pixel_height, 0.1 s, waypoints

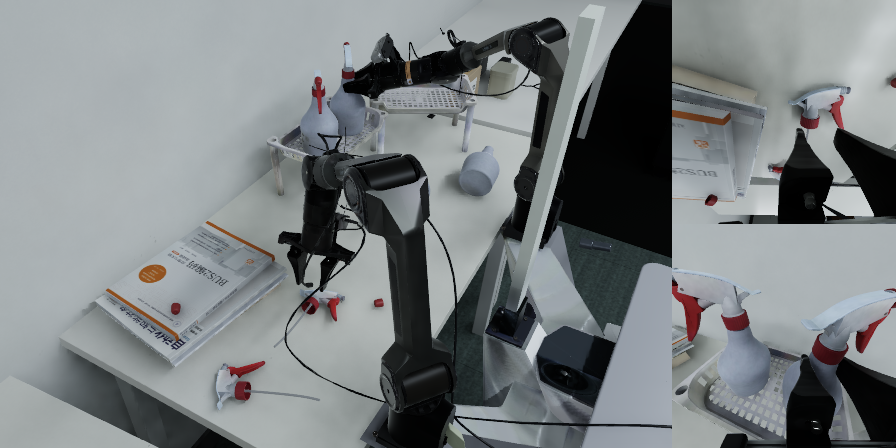R 34 593 1299, -92 29 27, 24 -12 96, 32. L -45 763 802, -13 97 -18, 92 5 -40, 39. Camera 834, 0 62 79, 100 0 0

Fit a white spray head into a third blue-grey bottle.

R349085239496496503468 L313280071500499499499
